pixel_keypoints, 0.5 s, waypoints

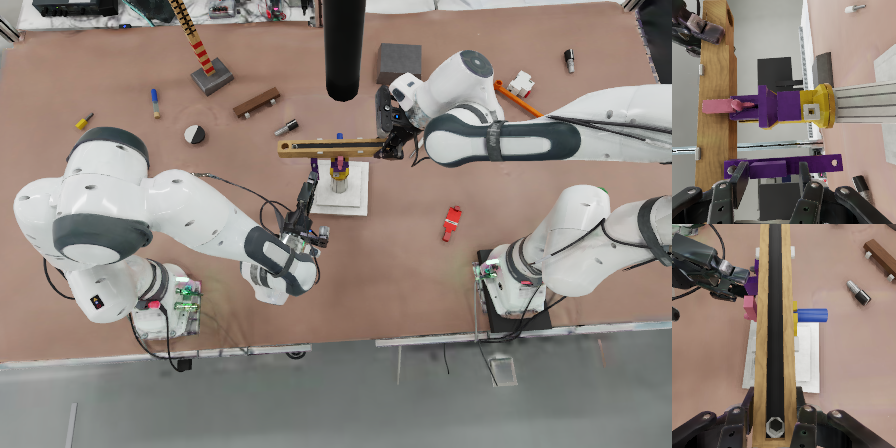R 113 -201 987, -41 27 87, -3 -96 28, 34. L -64 -124 1041, 30 -92 27, -4 27 96, 47. Camera 1164, 0 -29 -96

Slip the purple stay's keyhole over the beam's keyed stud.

R568353500542392505542382495 L456484498479438498477422489
